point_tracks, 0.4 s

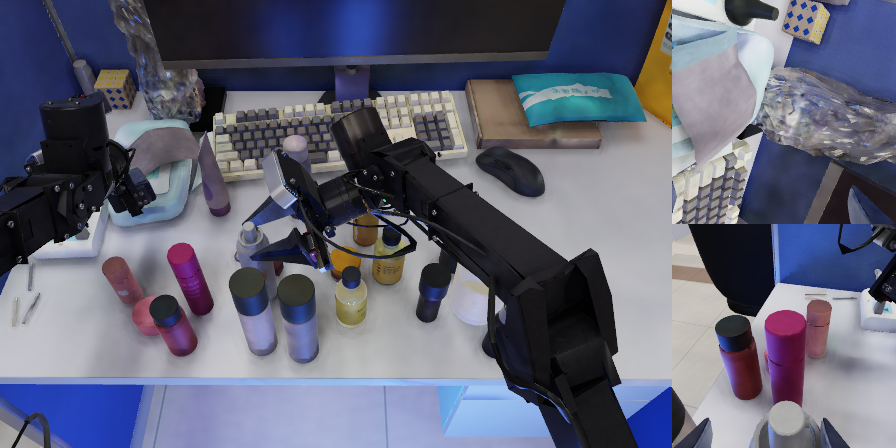R -102 19 696, -91 40 9, -27 -75 61, 54. L -306 -115 779, -14 -39 91, -30 -86 -42, 87. Camera 710, -1 -60 -80
0: (341.9, 200.9, 0.686)
1: (261.3, 261.7, 0.674)
2: (250.8, 217.4, 0.719)
10: (100.3, 168.4, 0.670)
11: (103.1, 107.6, 0.757)
12: (138.3, 176.7, 0.801)

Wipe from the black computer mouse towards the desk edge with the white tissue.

0: (383.5, 185.3, 0.643)
1: (294.9, 245.3, 0.640)
2: (287.0, 197.8, 0.686)
10: (100.3, 168.4, 0.670)
11: (103.0, 107.4, 0.756)
12: (138.4, 176.8, 0.801)
